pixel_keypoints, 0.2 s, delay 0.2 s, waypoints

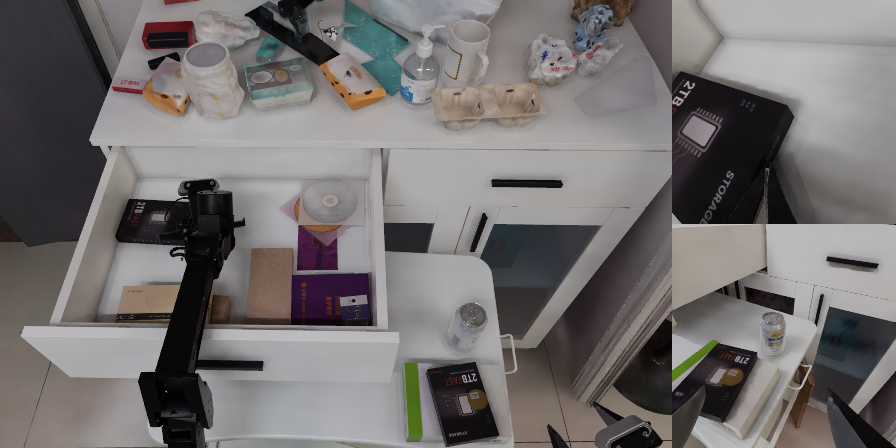R 383 313 843, -37 -57 73, 92 -31 22, 88. L -296 0 1102, -47 -18 86, 88 -15 45, 0. Camera 1076, 0 -59 -81

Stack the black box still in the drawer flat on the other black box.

R797880501710813500765773500 L378517496368499496358501496
